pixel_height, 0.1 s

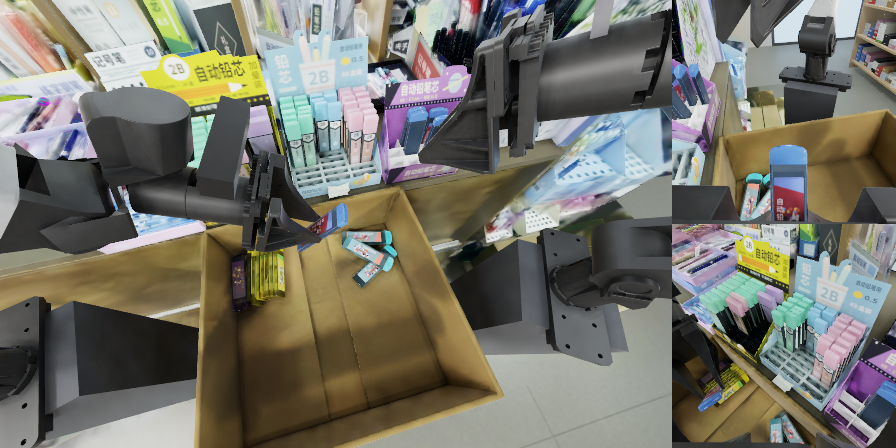R 119 203 217, -73 52 44, 56 10 82, 54. L -34 308 162, 94 33 3, 2 1 -100, 27. Camera 519, 0 88 48, 100 0 0

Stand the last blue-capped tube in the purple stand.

R426165314507473506501 L311226240497506486490
